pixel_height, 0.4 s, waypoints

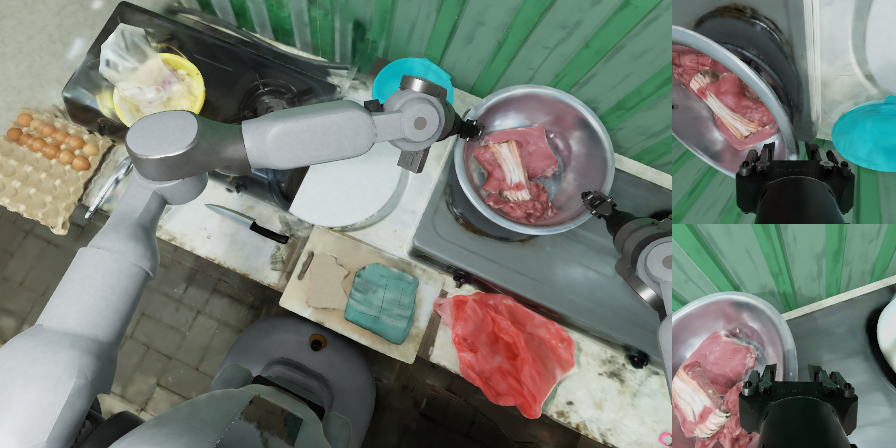R 519 783 224, 19 81 56, 76 24 -61, 47. L 280 780 385, 58 75 31, -76 37 53, 47. Camera 988, 0 97 22, 100 0 0

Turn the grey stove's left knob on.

R614198251501500500501 L470112253500500500501
